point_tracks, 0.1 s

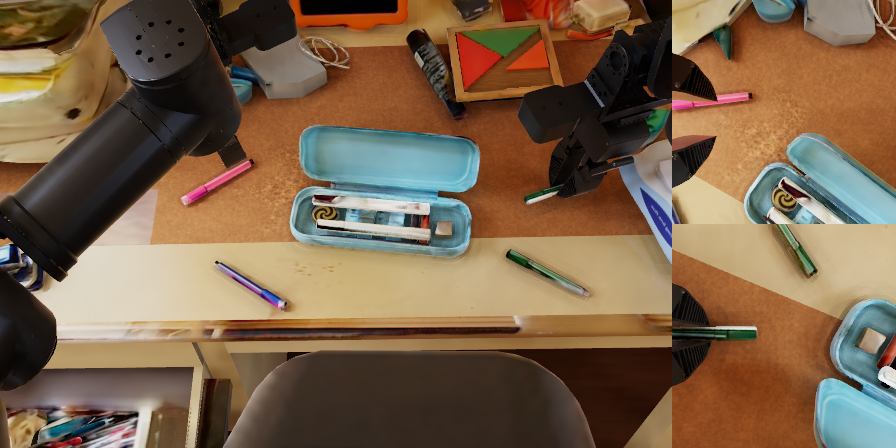R 285 -51 1006, -13 53 84, -38 -81 45, 11. L -130 -92 980, 15 41 90, 46 77 -43, 29. Camera 860, -5 -54 -84
0: (606.1, 121.0, 0.906)
1: (572.5, 192.5, 0.999)
2: (560.0, 173.0, 1.013)
10: (198.1, 92.4, 0.872)
11: (236.9, 163.0, 0.970)
12: (220.3, 133.0, 0.991)

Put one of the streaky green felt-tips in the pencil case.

0: (609.1, 90.7, 0.861)
1: (571.3, 165.9, 0.956)
2: (560.6, 149.5, 0.967)
10: (163.8, 91.0, 0.891)
11: (211.7, 162.9, 0.983)
12: (190.9, 135.6, 1.008)
